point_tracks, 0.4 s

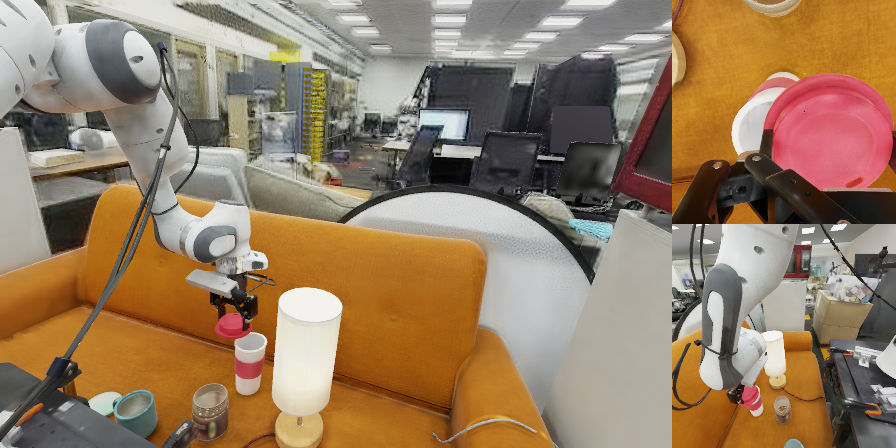R -280 273 916, -8 95 29, -89 -19 40, 80. Camera 800, 6 -94 -34
0: (233.2, 284.2, 0.881)
1: (248.2, 329.6, 0.896)
2: (220.1, 318.1, 0.936)

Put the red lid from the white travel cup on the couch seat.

0: (207.4, 292.7, 0.865)
1: (216.6, 336.6, 0.886)
2: (200.6, 328.8, 0.912)
